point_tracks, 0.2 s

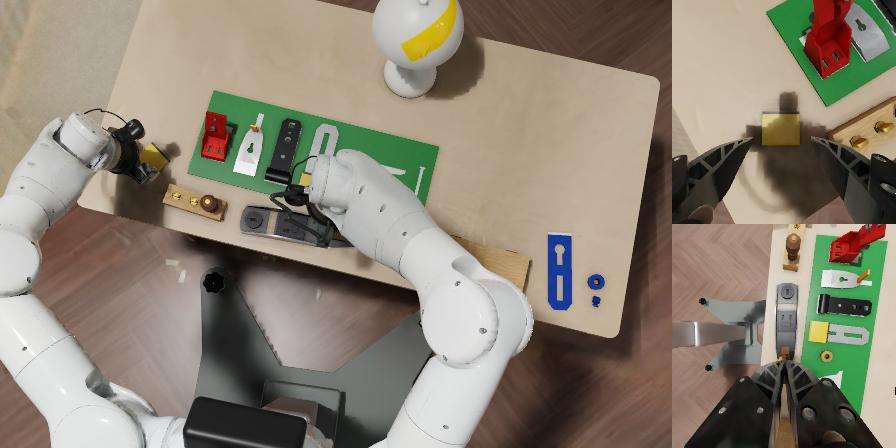R -28 -15 1265, -16 18 97, 15 -97 21, 5. L -415 -136 1428, 19 1 98, 69 71 -15, 69. Camera 1413, -1 -21 -98
0: (330.7, 202.6, 1.148)
1: (320.2, 222.6, 1.262)
2: (322.3, 210.0, 1.267)
10: (111.8, 153.4, 1.310)
11: (154.8, 174.6, 1.421)
12: (127.7, 145.7, 1.435)

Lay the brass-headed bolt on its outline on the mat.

0: (322.7, 195.0, 1.112)
1: (312.2, 214.4, 1.227)
2: (314.0, 203.9, 1.231)
10: (111.8, 153.4, 1.310)
11: (155.1, 174.6, 1.421)
12: (127.6, 145.5, 1.435)
